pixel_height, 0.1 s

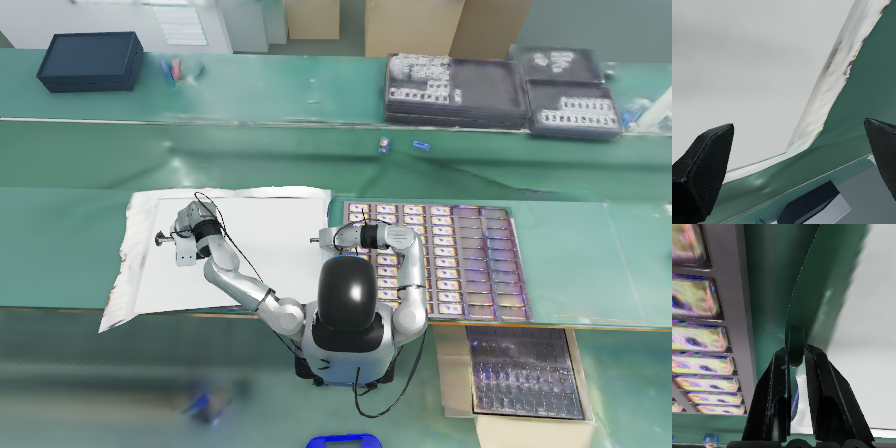R -13 1053 464, 0 97 26, -100 1 -4, 8. L -443 962 444, -54 84 7, -81 -50 -30, 82. Camera 1089, 0 89 46, 100 0 0

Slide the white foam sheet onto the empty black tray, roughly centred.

R331248036500500500492 L176241126500500500501
